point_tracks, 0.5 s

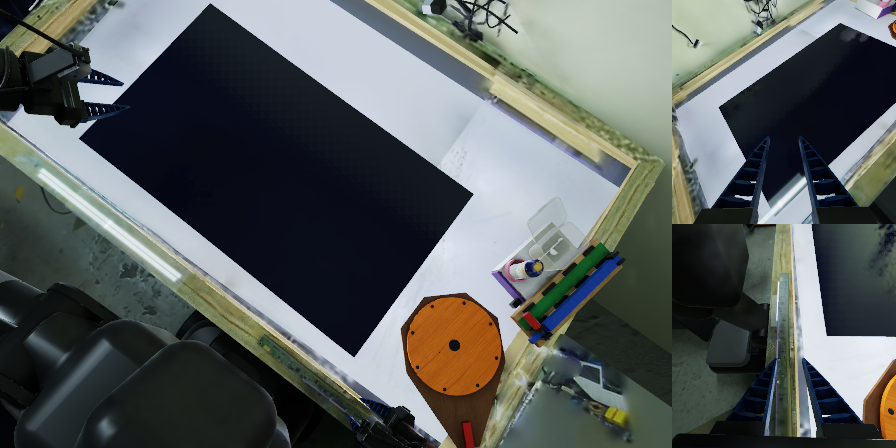R 45 361 825, -58 -23 78, 59 -78 20, 35. L -383 -226 755, 64 -12 76, 26 96 -6, 40. Camera 927, 4 -20 -98
0: (402.9, 452.2, 0.731)
1: (351.1, 424.1, 0.820)
2: (367.6, 399.2, 0.831)
10: (39.0, 87.7, 0.663)
11: (122.2, 112.0, 0.753)
12: (114.4, 79.8, 0.757)

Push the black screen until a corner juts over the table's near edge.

0: (435.6, 389.0, 0.735)
1: (387.5, 359.8, 0.830)
2: (393.3, 351.2, 0.834)
10: (44.1, 70.0, 0.739)
11: (102.6, 102.1, 0.850)
12: (104.8, 92.4, 0.851)
